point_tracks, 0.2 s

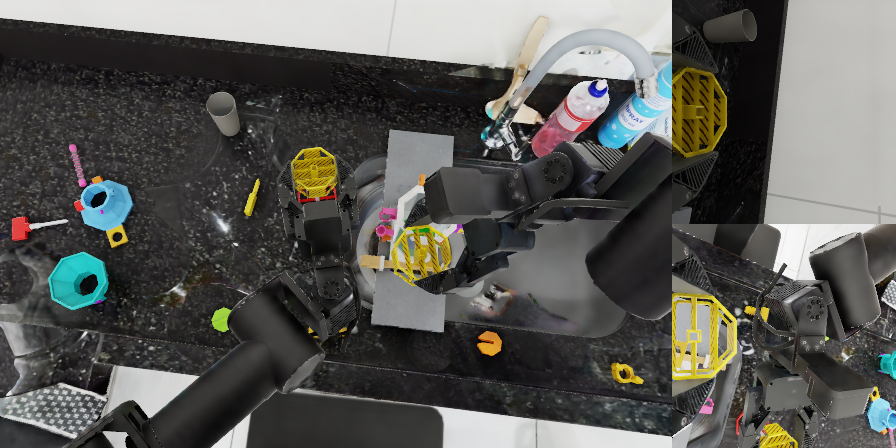R 107 40 654, -49 33 81, -14 -94 31, 71. L -36 -97 812, -13 -82 55, 99 -13 4, 71. Camera 884, 0 -31 -95
0: (484.8, 223.8, 0.557)
1: (424.7, 288.5, 0.640)
2: (411.6, 221.8, 0.668)
10: (322.2, 225.0, 0.746)
11: (341.2, 160.6, 0.814)
12: (285.7, 167.7, 0.810)

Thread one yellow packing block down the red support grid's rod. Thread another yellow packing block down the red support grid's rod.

0: (484.8, 223.7, 0.557)
1: (423.5, 282.3, 0.642)
2: (412.7, 227.2, 0.665)
10: (322.3, 225.5, 0.751)
11: (336.5, 161.9, 0.819)
12: (290.8, 167.7, 0.816)
